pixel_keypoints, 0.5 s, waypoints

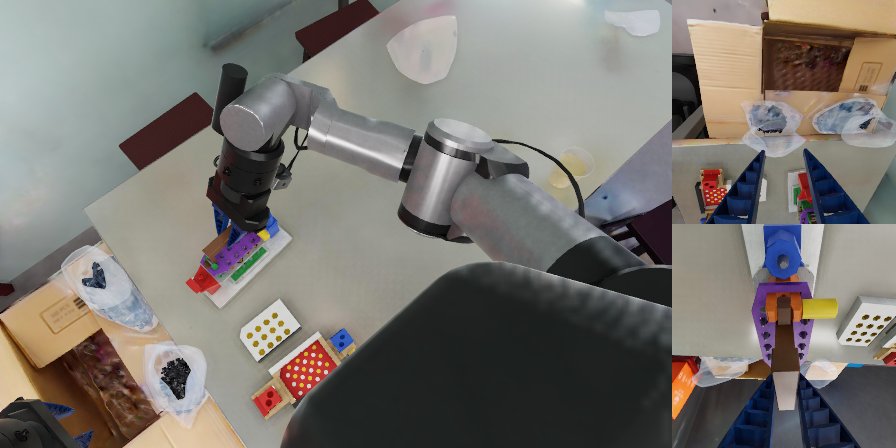R -196 25 784, -35 64 68, 73 65 -23, 18. L -373 288 633, -6 22 97, -72 -69 11, 37. Camera 886, 0 -36 -93

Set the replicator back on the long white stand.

R403453502386515499395528504 L192830500232777500256817501
